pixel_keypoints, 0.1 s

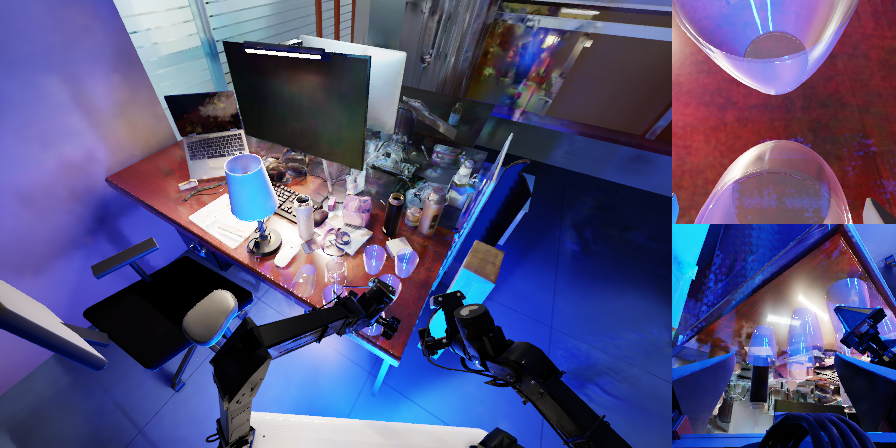R 256 257 676, -15 8 99, -97 19 -16, 87. L 112 268 818, 31 25 92, 81 43 -39, 87. Camera 846, 0 -69 -73

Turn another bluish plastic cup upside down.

R629674502619641503578660499 L524630460552643461518610469
